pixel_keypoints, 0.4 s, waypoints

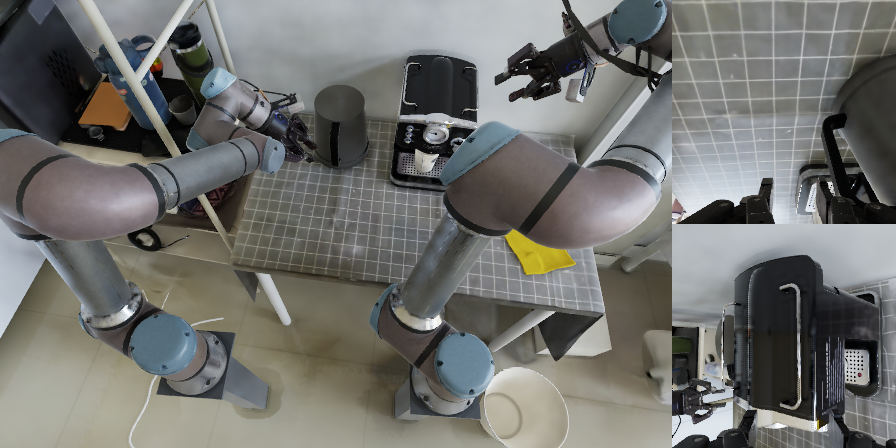R 395 -315 926, -65 25 71, 74 44 51, 60. L -67 -196 1083, 67 39 64, 13 -90 41, 37. Camera 1030, -3 -49 -87

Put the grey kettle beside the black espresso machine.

done
